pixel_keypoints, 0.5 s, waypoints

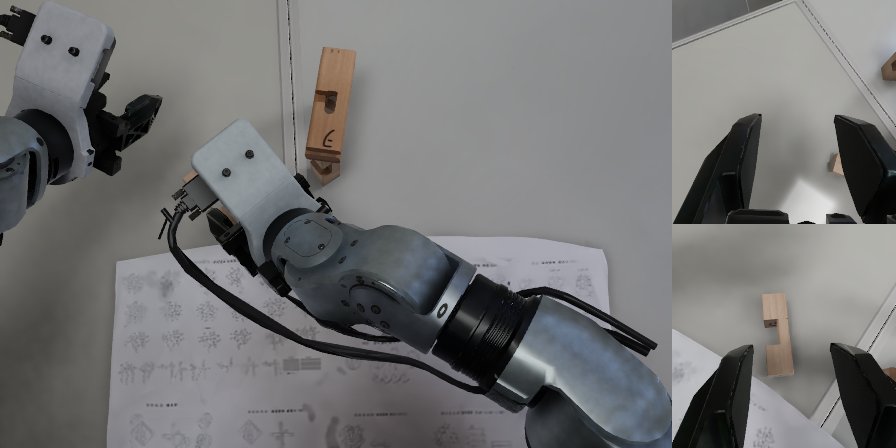R -78 -21 683, -46 -32 83, 77 -61 20, 41. L -162 -102 655, 34 -45 83, 90 42 -14, 42. Camera 708, 0 -31 -95

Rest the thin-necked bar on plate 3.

R468541530371514522429438525 L195392500329329500256279501
